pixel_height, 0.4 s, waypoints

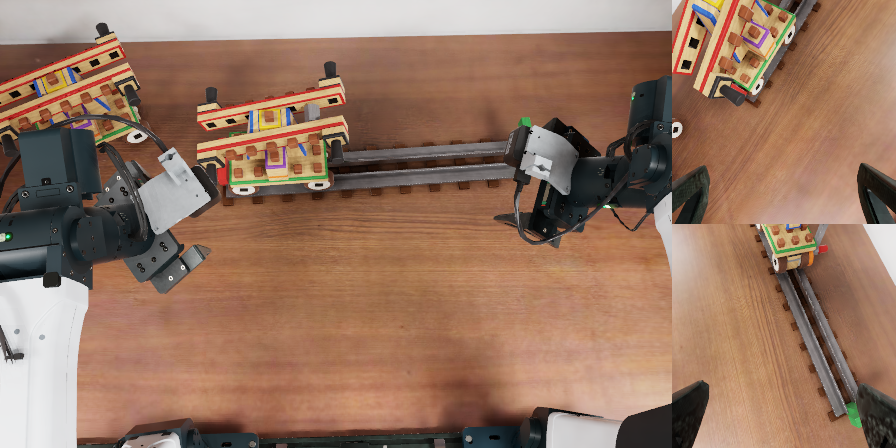R 224 649 298, -59 74 32, 31 -16 94, 94. L -197 635 242, 30 86 42, 60 17 -78, 94. Camera 898, -1 94 35, 100 1 0

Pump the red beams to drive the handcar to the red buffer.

R514185249500500500501 L182233249493500500501
